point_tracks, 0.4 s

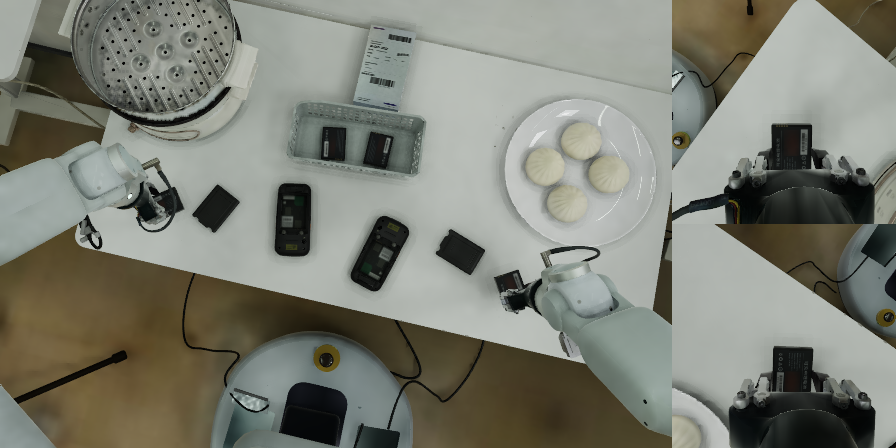R 348 131 1158, -2 7 100, -95 32 -4, 50. L -348 -39 1185, 5 11 99, -43 -90 12, 49. Camera 1233, -1 -13 -99
0: (536.2, 294.3, 1.038)
1: (531.3, 285.5, 1.159)
2: (497.7, 297.0, 1.157)
10: (138.5, 194.9, 1.066)
11: (154.6, 189.1, 1.189)
12: (168.1, 219.8, 1.181)

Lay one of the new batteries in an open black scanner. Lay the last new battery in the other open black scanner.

0: (503.9, 286.4, 1.040)
1: (501.2, 281.6, 1.160)
2: (471.3, 286.6, 1.160)
10: (168.9, 195.5, 1.065)
11: (179.9, 193.1, 1.187)
12: (197.0, 215.7, 1.181)
